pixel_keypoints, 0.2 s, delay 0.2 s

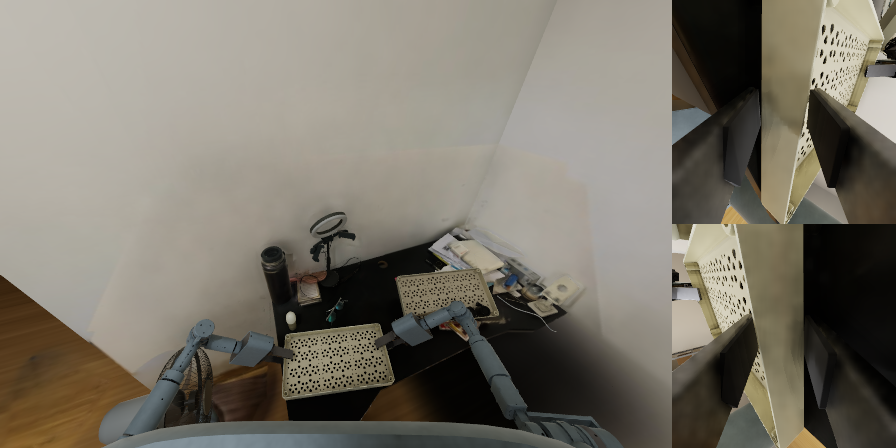R 172 456 822, -78 56 27, 61 60 51, 35. L -179 481 790, 80 44 42, 59 -69 -41, 35. Base. Camera 875, -1 -82 -57

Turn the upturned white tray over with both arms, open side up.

R574660501543677504549683497 L419688500454694503447702497 B500500500
